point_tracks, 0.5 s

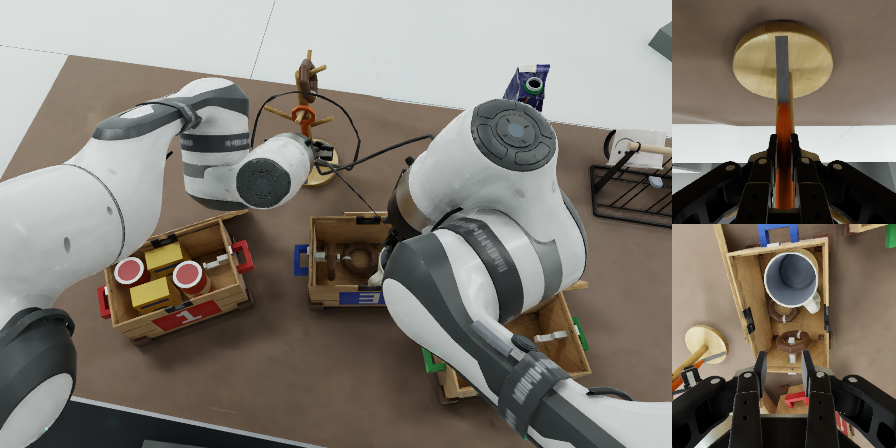R 82 12 694, -16 24 96, -13 96 -26, 34. L -62 -163 938, 10 -32 94, -99 -13 6, 14. Camera 880, -1 -45 -89
0: (417.1, 210.7, 0.579)
1: (392.5, 215.1, 0.701)
2: (388.9, 249.8, 0.686)
10: (294.1, 153.6, 0.825)
11: (296.8, 142.1, 0.939)
12: (313.6, 144.2, 0.937)

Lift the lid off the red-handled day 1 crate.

0: (417.1, 210.8, 0.579)
1: (392.6, 215.1, 0.701)
2: (389.0, 250.0, 0.686)
10: (293.2, 153.9, 0.822)
11: (288.7, 141.6, 0.937)
12: (320.4, 145.4, 0.933)
